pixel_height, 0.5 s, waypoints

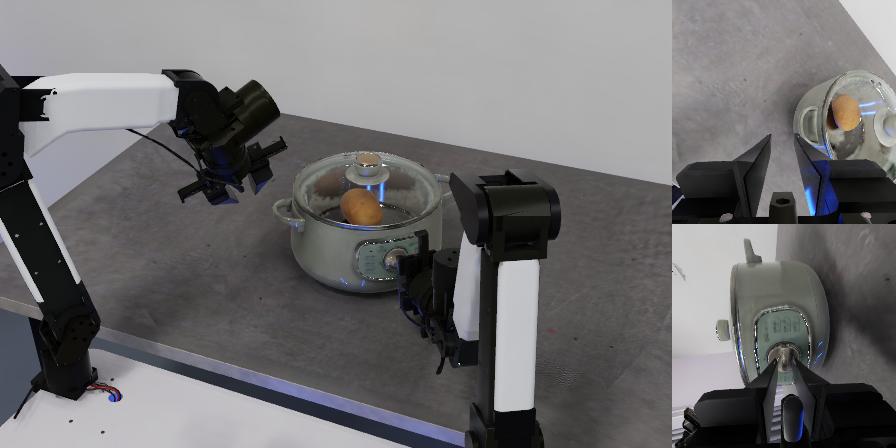R 97 759 1052, -33 19 92, 6 98 -18, 15. L -137 672 1111, 12 84 53, 89 -33 31, 27. Camera 847, 0 55 84, 100 0 0

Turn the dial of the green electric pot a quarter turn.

R402265087499501500517 L245194176500500500501
